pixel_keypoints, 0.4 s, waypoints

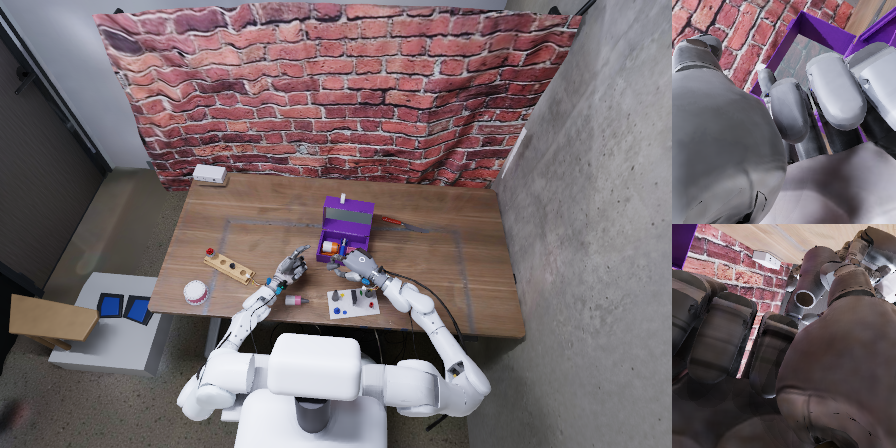R -4 157 1424, -58 13 81, 28 96 5, 18, tips -57 -150 232, -55 -177 233, -28 -144 134, -8 -148 132, 10 -153 129. L -114 92 1452, 77 -57 -29, 34 -1 94, 38, tips -70 142 219, -69 189 220, -32 146 135, -10 144 129, 6 152 117. Camera 1440, 2 -56 -83

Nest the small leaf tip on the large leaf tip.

R509582491498589502501595498t500500500 L418553488449535512446542502t500500500m500500500
